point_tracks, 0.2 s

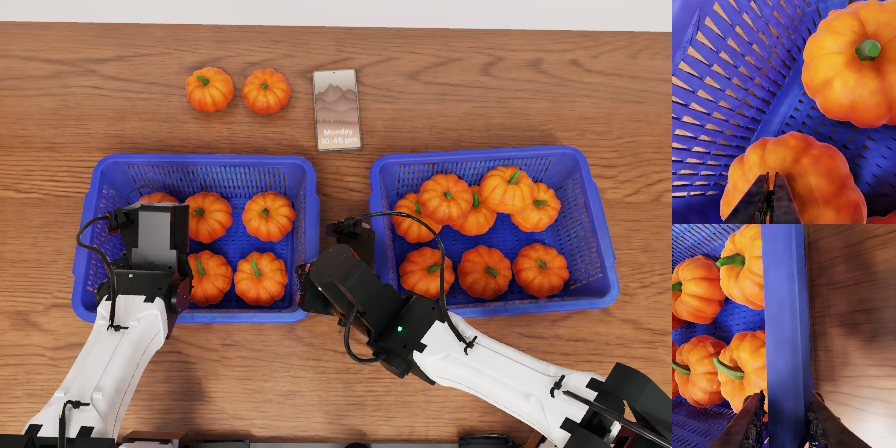R -38 71 828, -51 -23 83, 81 20 55, 17. L -290 56 848, -47 -10 87, 84 -34 42, 5. Camera 896, 1 -35 -94
0: (353.9, 301.2, 0.728)
1: (298.9, 271.0, 0.818)
2: (320.2, 274.9, 0.838)
10: (156.2, 276.8, 0.743)
11: (148.1, 258.9, 0.853)
12: (131.6, 265.1, 0.843)

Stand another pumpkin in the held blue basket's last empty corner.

0: (353.9, 301.2, 0.728)
1: (303.8, 271.9, 0.822)
2: (315.4, 274.0, 0.833)
10: (155.6, 279.0, 0.747)
11: (155.7, 257.3, 0.862)
12: (119.0, 271.3, 0.838)
